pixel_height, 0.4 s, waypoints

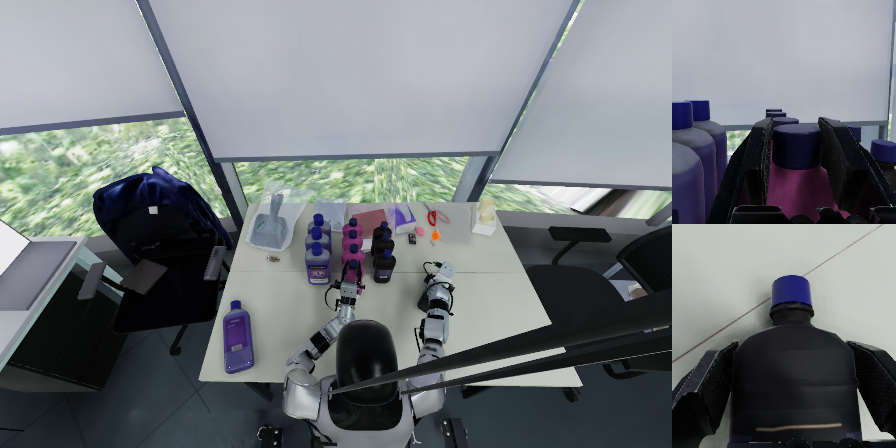R 408 989 537, 42 70 58, 80 1 -60, 74. L 53 783 491, 16 -41 90, 98 -1 -18, 31. Camera 1010, 0 76 64, 100 1 0

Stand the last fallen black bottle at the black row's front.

R440282016498500500494 L354265219500501501496
